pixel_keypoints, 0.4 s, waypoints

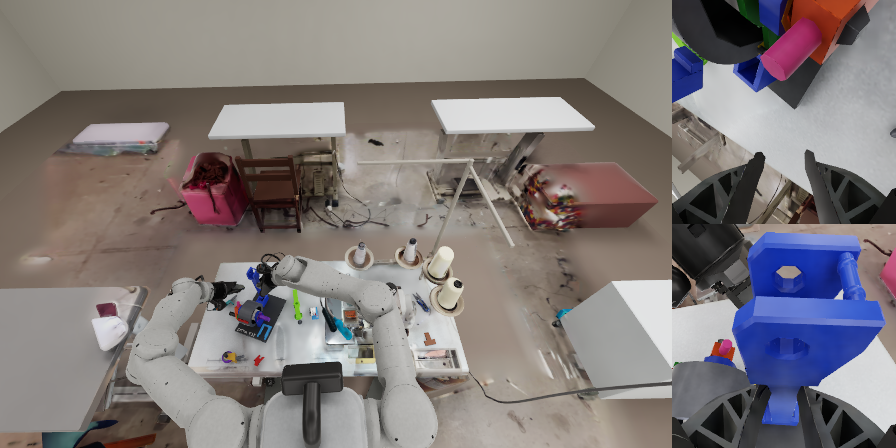R -319 240 1144, -67 30 68, 30 -73 62, 20. L -420 287 1238, 51 11 85, -78 47 41, 33. Camera 1216, -2 -66 -75

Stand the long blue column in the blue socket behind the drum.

R437583534421593536424586529 L385604516403605516412597512
